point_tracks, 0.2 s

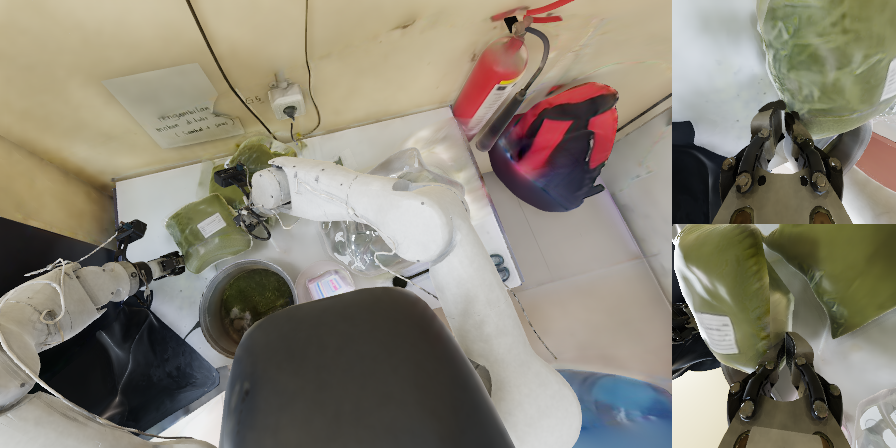R -242 -1 866, -55 32 77, 68 -37 63, 0. L -390 94 840, 34 -14 93, 87 -34 -37, 0. Camera 951, 0 -27 -96
0: (260.4, 207.2, 0.773)
1: (240.0, 225.0, 0.859)
2: (246.6, 222.2, 0.872)
10: (140.2, 274.4, 0.729)
11: (185.0, 259.9, 0.837)
12: (179.5, 262.2, 0.844)

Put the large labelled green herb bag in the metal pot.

0: (250.8, 198.2, 0.717)
1: (230.1, 221.7, 0.800)
2: (237.3, 219.1, 0.813)
10: (131.6, 261.2, 0.680)
11: (183.0, 249.2, 0.785)
12: (177.6, 251.9, 0.793)
